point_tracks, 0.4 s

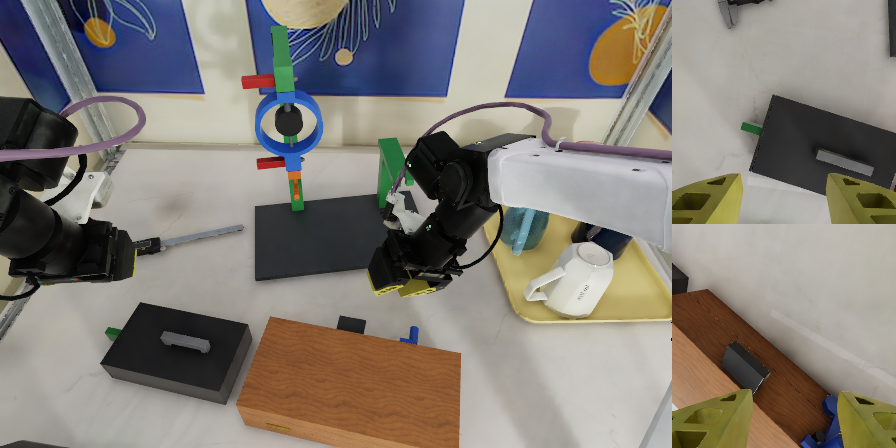R 80 96 614, -46 67 58, 85 14 52, 41. L -289 56 520, -3 35 94, 100 -6 5, 42. Camera 606, -1 -70 -71
0: (441.2, 236.2, 0.544)
1: (374.1, 289.1, 0.598)
2: (407.0, 291.5, 0.629)
10: (40.3, 238.3, 0.408)
11: (127.1, 267.7, 0.522)
12: (75.5, 271.0, 0.519)

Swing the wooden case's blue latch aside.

0: (485.6, 244.5, 0.524)
1: (408.8, 295.8, 0.576)
2: (445.2, 311.4, 0.594)
10: (13.2, 219.8, 0.377)
11: (123.8, 256.8, 0.485)
12: (76.4, 247.9, 0.495)
